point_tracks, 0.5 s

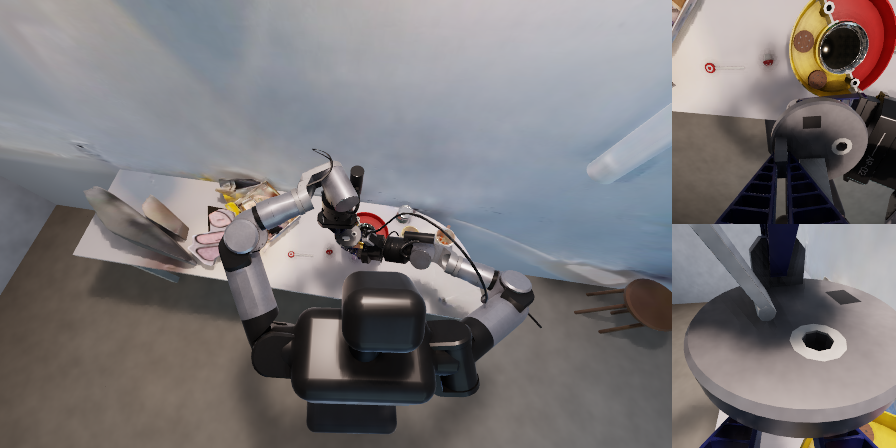R 32 69 1058, -92 -11 37, 26 -89 38, 36. L 6 27 973, 1 41 91, 100 3 -3, 10. Camera 1270, -1 -40 -92
0: (376.4, 247.3, 1.014)
1: (342.8, 249.7, 1.048)
2: (346.6, 235.9, 1.069)
10: (337.5, 216.8, 0.863)
11: (342.1, 232.2, 0.972)
12: (333.2, 231.9, 0.973)

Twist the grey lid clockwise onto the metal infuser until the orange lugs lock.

0: (376.9, 247.4, 1.013)
1: (342.8, 252.2, 1.044)
2: (347.5, 234.2, 1.071)
10: (337.7, 216.7, 0.864)
11: (340.9, 231.9, 0.974)
12: (335.0, 231.7, 0.974)
